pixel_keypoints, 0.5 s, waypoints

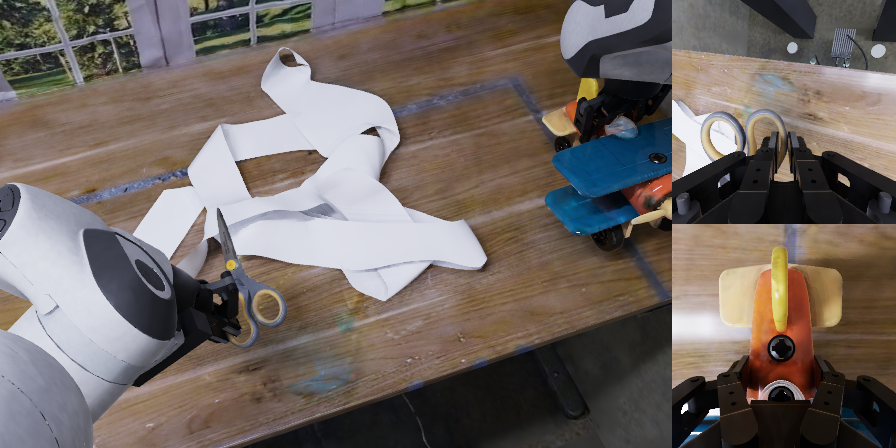R 407 -136 971, 3 55 83, 94 -29 16, 54. L -133 123 758, 39 38 84, -81 57 12, 9. Camera 880, 0 -54 -84

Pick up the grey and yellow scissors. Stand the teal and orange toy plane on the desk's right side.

R791284527753373528772364522 L324617489381665490395651492
